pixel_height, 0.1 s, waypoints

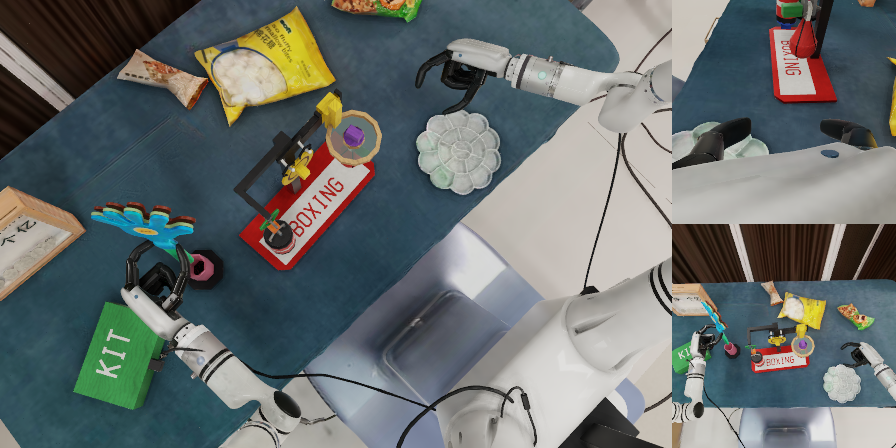R 185 929 411, -66 48 -58, -69 -7 72, 60, tips -1 90 130, -12 142 148, -18 69 92, -34 75 80, -51 77 69. L -254 836 127, 20 -17 96, -97 7 22, 32, tips -1 96 120, 17 126 146, 20 69 88, 37 74 78, 53 77 69. Camera 1052, 1 98 19, 100 -1 0

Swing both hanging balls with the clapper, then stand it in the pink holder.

R434098124499500500504i500499500 L173247200500500500468t500500500i500500500
